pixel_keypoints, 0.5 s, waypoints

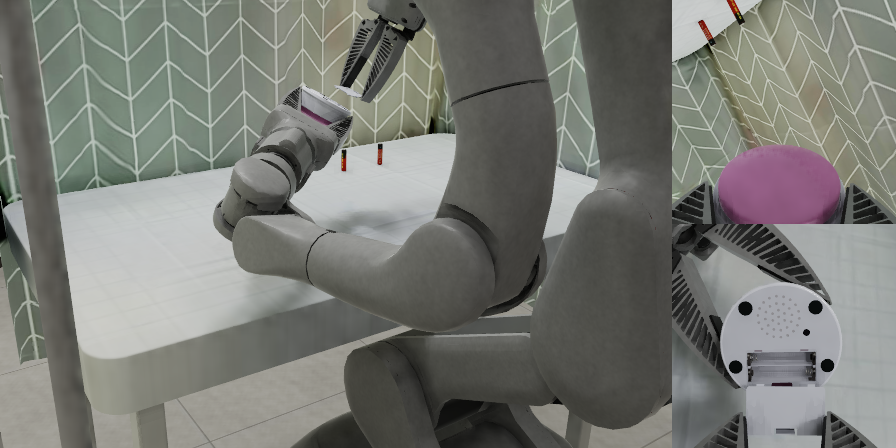R 36 -220 1161, -42 87 27, -58 -49 66, 46. L -22 -178 1129, 23 -47 85, -87 -49 -3, 80. Camera 427, 1 -93 -36

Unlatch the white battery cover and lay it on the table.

R617292571610398588600394562 L465371500469316501503343499
